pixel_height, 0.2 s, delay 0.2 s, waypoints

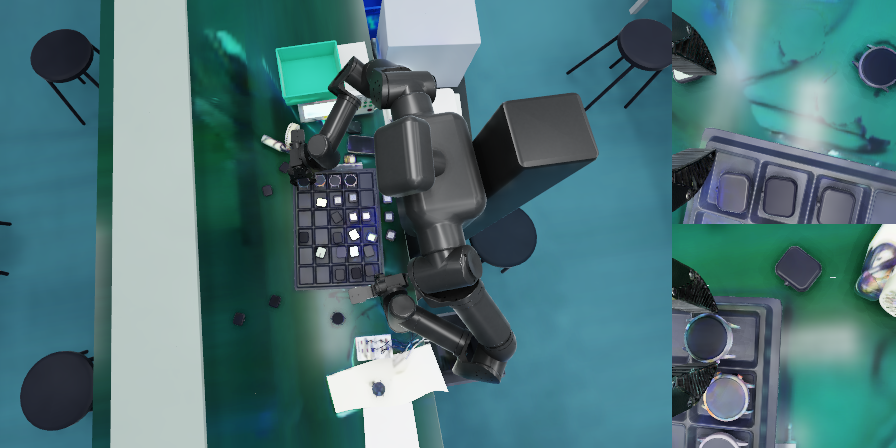R -117 1431 531, 1 100 0, 100 -1 9, 44. L 174 1411 104, 0 100 -1, -26 1 97, 66. Camera 1483, 1 97 24, 100 -1 0

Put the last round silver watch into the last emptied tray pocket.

R304182035501500501495 L381292073501499500501
